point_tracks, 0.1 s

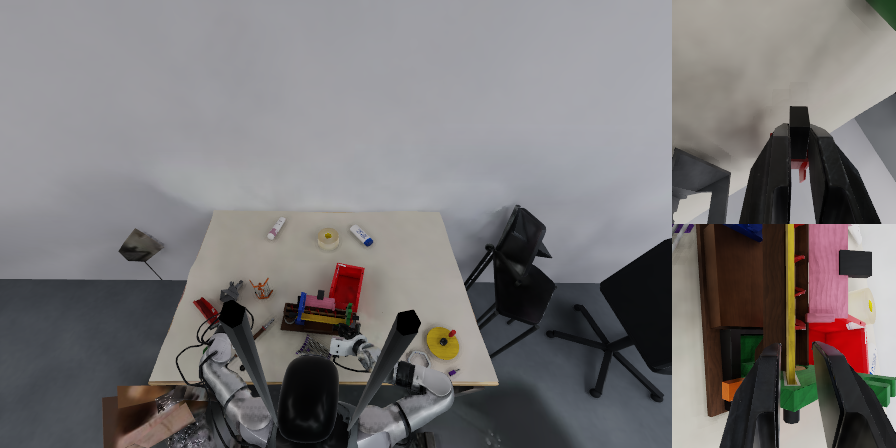R 18 353 924, -50 -21 84, 16 -98 -16, 16. L -430 383 1014, -65 39 65, -61 24 -75, 10. Camera 1061, 1 -65 -76
0: (362.1, 349.4, 0.824)
1: (340.6, 333.0, 0.927)
2: (342.2, 323.4, 0.922)
10: (233.4, 322.0, 0.936)
11: (216.5, 329.3, 1.003)
12: (224.0, 325.1, 1.025)

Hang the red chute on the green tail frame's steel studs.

0: (362.2, 349.4, 0.824)
1: (340.7, 333.1, 0.927)
2: (342.3, 323.4, 0.921)
10: (233.5, 321.5, 0.935)
11: (218.1, 328.0, 1.006)
12: (223.1, 325.1, 1.021)
